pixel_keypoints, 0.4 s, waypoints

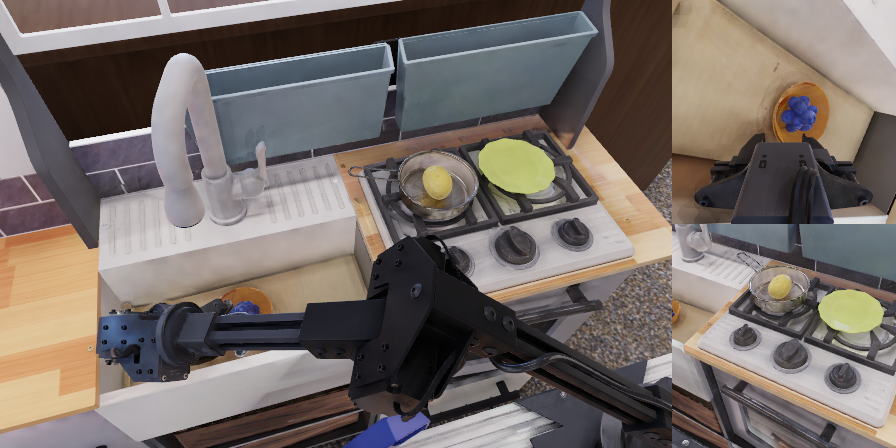R -140 132 566, 30 21 93, 64 -77 -4, 36. Camera 482, 1 -60 -80

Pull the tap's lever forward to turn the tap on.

R418527410414549439454515448
